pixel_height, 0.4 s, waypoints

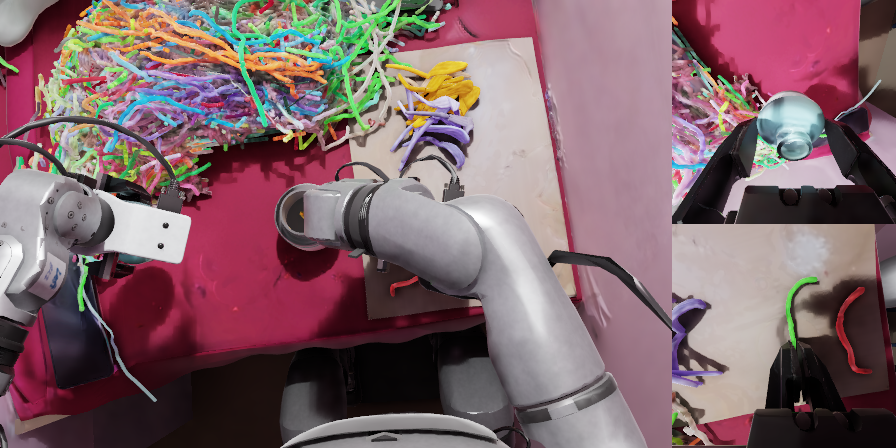R 38 696 79, 38 93 -3, -11 1 -99, 4. L -282 585 68, -1 100 -1, -19 -1 -98, 67. Camera 718, -10 99 13, 100 10 0

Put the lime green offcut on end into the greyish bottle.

R389215115515501546497 L137235133500500500487
